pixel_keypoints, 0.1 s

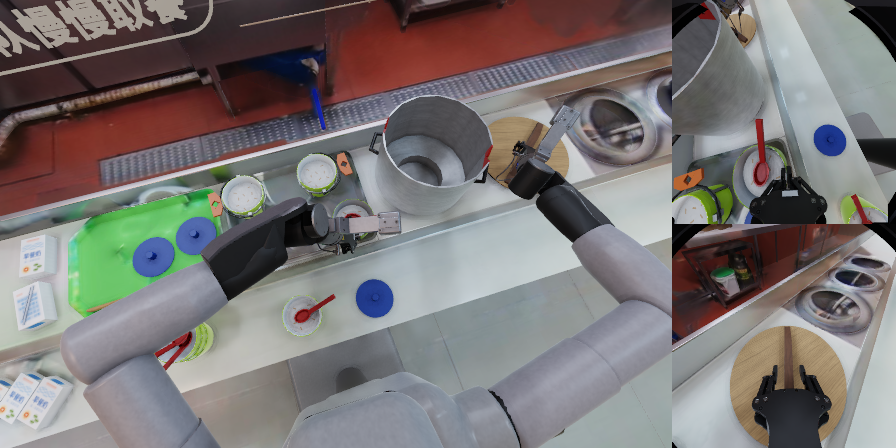R 554 -215 903, 46 -43 78, 82 53 -19, 40. L 51 32 801, 41 12 90, 6 99 -16, 2. Camera 845, 0 -34 -94

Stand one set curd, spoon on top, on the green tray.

R694405500682379501704397499 L501509481521521484521512482
